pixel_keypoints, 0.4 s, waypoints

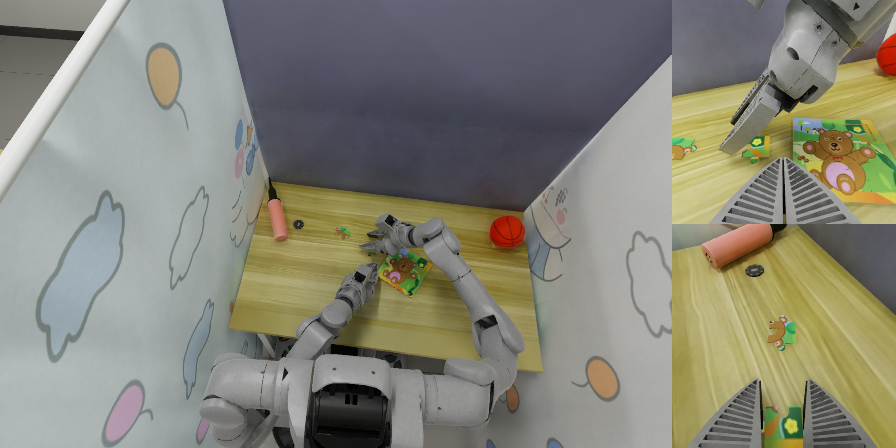R 110 61 1404, -54 10 84, 53 -74 42, 47. L 128 142 1337, 43 -37 83, 85 46 -24, 0. Camera 1292, 2 -48 -88

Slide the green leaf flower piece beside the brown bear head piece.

R557527502529543500539518504 L524589500
